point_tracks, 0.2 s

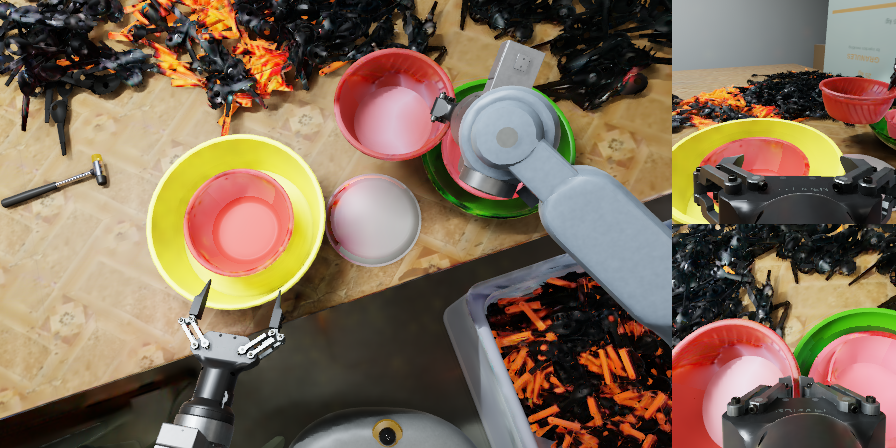R 177 -177 762, 2 -30 95, 95 31 8, 8. L -132 88 713, 17 -85 51, 99 14 -10, 103. Camera 865, -7 -25 -96
0: (467.8, 117.8, 0.648)
1: (441.2, 107.7, 0.761)
2: (457.9, 113.6, 0.763)
10: (221.8, 366.0, 0.653)
11: (286.7, 290.8, 0.707)
12: (205.2, 278.2, 0.720)

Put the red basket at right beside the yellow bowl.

0: (446.1, 112.0, 0.661)
1: (424.0, 104.0, 0.775)
2: (435.8, 107.8, 0.777)
